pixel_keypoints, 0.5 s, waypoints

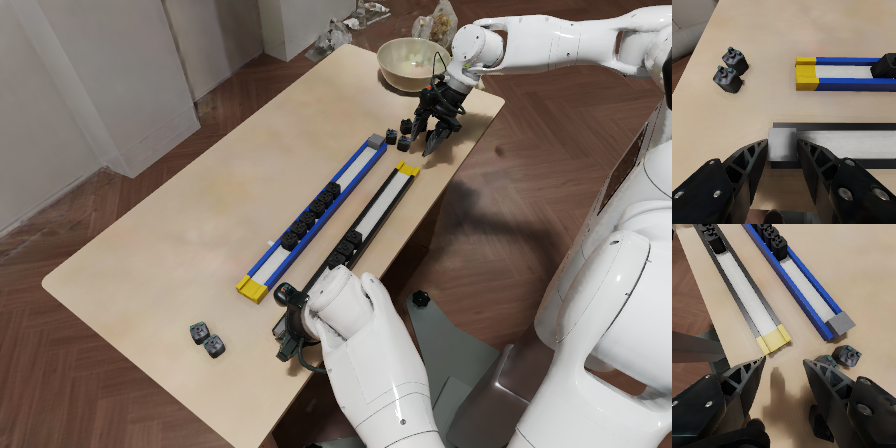R 212 -198 1096, -39 71 58, -44 -70 56, 51. L -87 203 816, -43 33 84, 53 -66 53, 33. Camera 799, 0 -62 -78

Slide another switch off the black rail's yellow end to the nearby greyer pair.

R564384399559468398532443394 L478646500460647496448671505
